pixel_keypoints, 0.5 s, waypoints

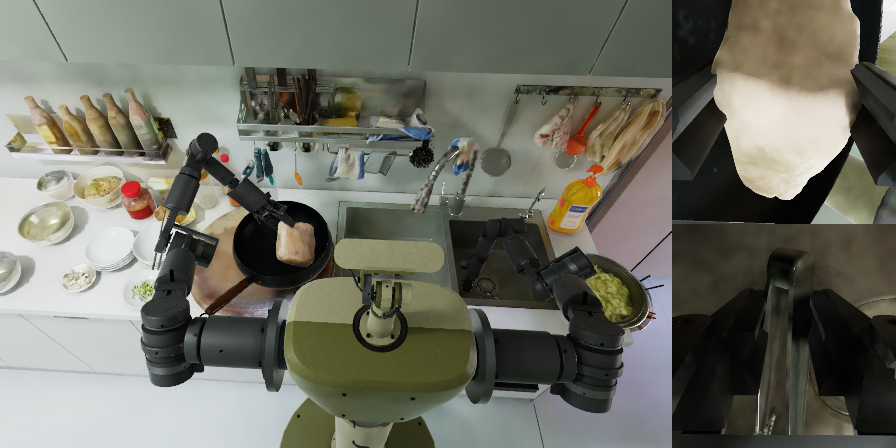R 499 231 1542, 3 64 77, 55 -65 52, 19. L -158 8 1289, 70 62 36, 63 -30 -71, 51. Camera 1392, -1 -63 -78

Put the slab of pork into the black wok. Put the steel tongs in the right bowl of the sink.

R643557472631593470640574480 L421471504452504515448509493
